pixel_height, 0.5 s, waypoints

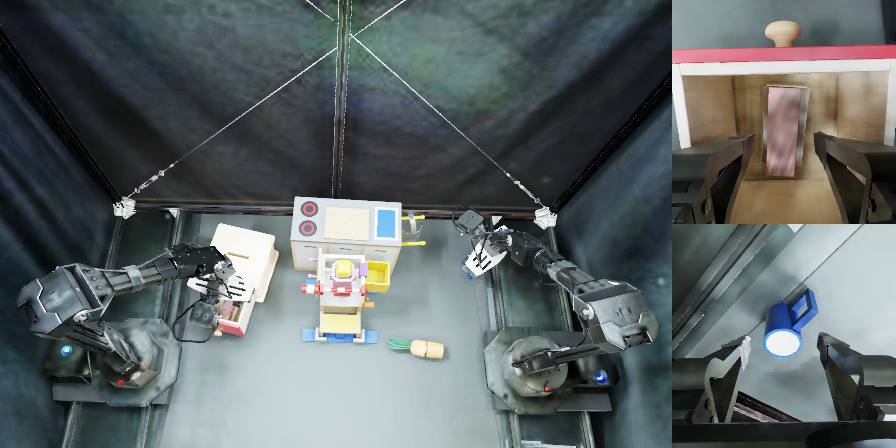R 388 1197 485, -18 97 19, -73 0 -68, 56. L -242 1188 363, -4 99 -17, -97 0 26, 45. Camera 1245, 2 90 44, 100 -2 0

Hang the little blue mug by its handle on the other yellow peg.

R471261041499500500460 L228302056500500500499
